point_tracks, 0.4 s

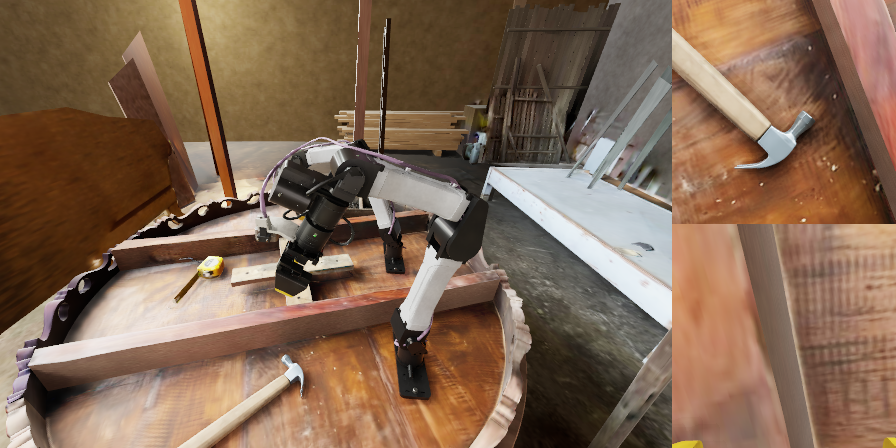R -143 -39 1193, -8 90 43, -7 -44 90, 53. L -91 97 568, -48 75 45, 9 -47 88, 94. Camera 663, 0 -88 -48
0: (302.7, 187.4, 1.141)
1: (301.5, 218.4, 1.161)
2: (302.2, 211.3, 1.226)
10: (317.3, 227.4, 0.514)
11: (296.6, 256.2, 0.618)
12: (283.1, 292.0, 0.518)

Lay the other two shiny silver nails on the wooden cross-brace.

0: (326.4, 174.7, 1.254)
1: (319.5, 201.6, 1.291)
2: (331.5, 197.8, 1.334)
